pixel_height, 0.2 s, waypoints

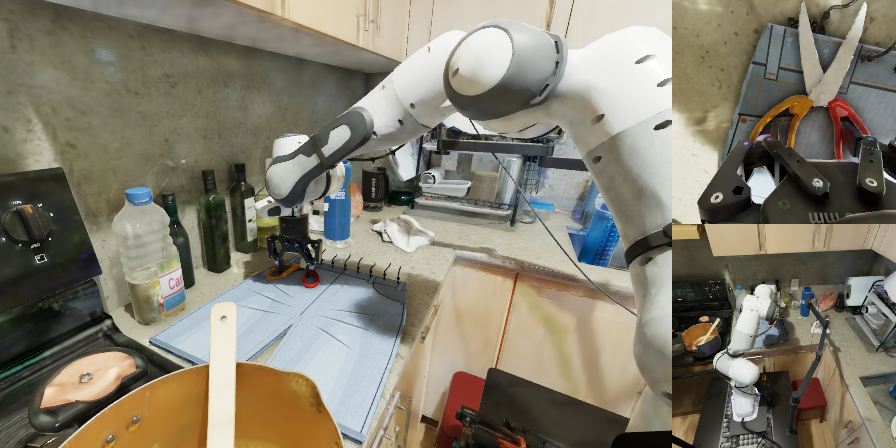R -100 410 747, 0 100 0, 96 0 -27, 71. Camera 432, 0 34 94, 100 -1 0

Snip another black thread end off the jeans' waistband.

R296271027500500500501
